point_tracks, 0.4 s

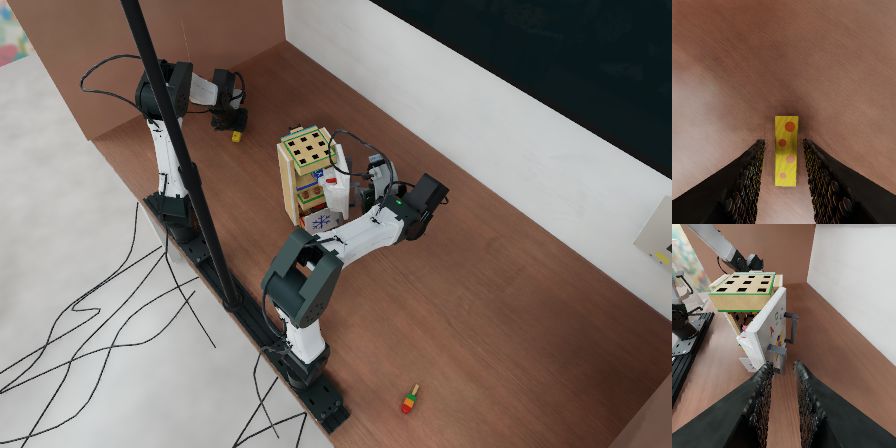R 70 -78 1073, -43 -44 79, 89 -37 27, 22. L -315 -312 1507, 8 11 99, 99 14 -10, 42. Camera 1070, 0 -59 -81
0: (394.8, 211.8, 0.978)
1: (358.9, 192.9, 1.067)
2: (375.0, 186.4, 1.078)
10: (225.3, 113.2, 1.389)
11: (246.5, 127.2, 1.504)
12: (227.8, 125.0, 1.510)

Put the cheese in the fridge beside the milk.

0: (394.8, 211.8, 0.978)
1: (358.7, 193.1, 1.067)
2: (375.2, 186.4, 1.078)
10: (227.6, 114.8, 1.399)
11: (248.7, 128.7, 1.515)
12: (230.2, 126.3, 1.521)
